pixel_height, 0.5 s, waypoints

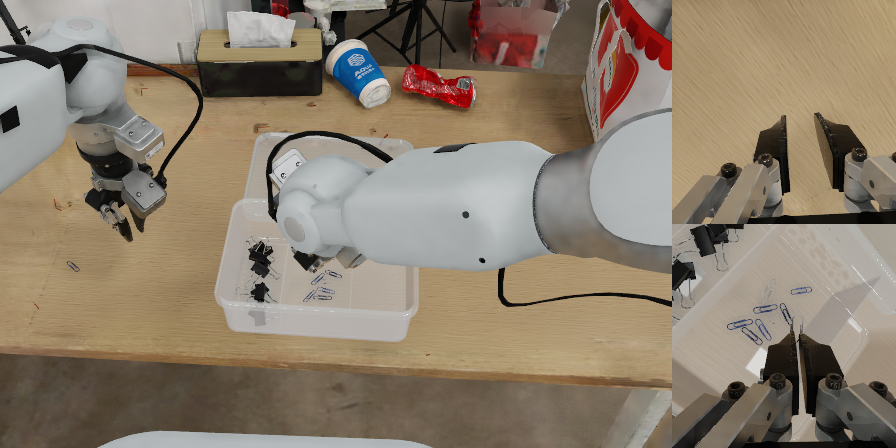R 1 757 608, 2 87 49, 74 -34 57, 6. L -276 769 652, -4 100 7, -59 3 -80, 18. Camera 865, 1 75 66, 100 -1 0

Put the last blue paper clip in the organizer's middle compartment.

R326263054501510504494 L088235073499505502501
